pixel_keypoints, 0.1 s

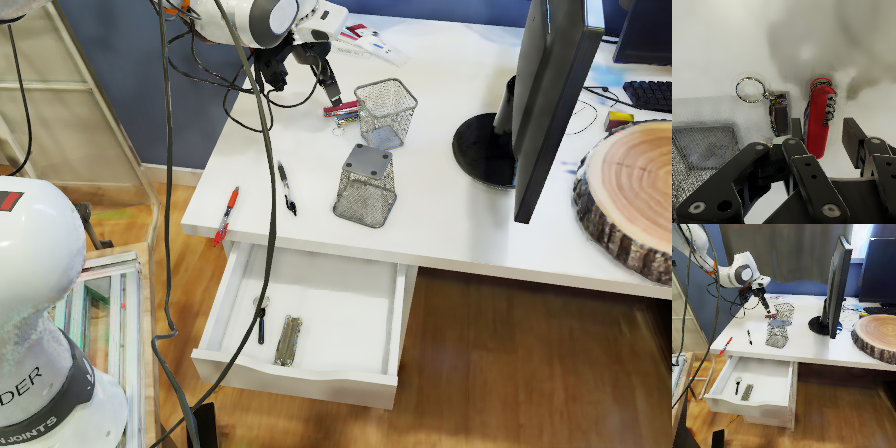R -6 -263 1124, 32 52 79, -33 -72 61, 35. Camera 745, 0 -64 -77

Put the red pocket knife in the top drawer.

R476241503501321501492295504
